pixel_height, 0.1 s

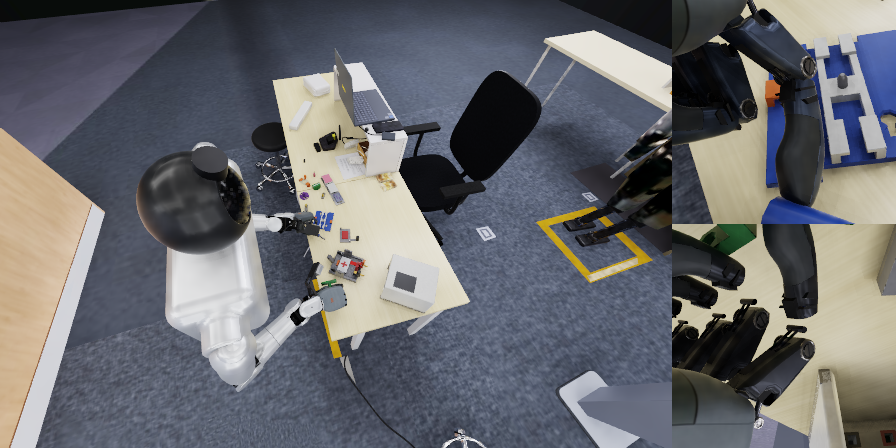R -20 1033 382, -3 88 48, 96 -11 27, 12, tips 22 91 50, 6 134 127, -22 87 78, -43 102 82, -63 120 75. L -104 1045 657, 35 91 -25, -60 1 -80, 11, tips 20 -60 64, 13 -124 131, -18 -101 59, -38 -117 63, -56 -130 67. Camera 1081, 0 83 56, 100 0 0

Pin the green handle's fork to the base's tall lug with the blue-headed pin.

R330284062501495500488t500499500 L313232038501506500489t500500500i500500500
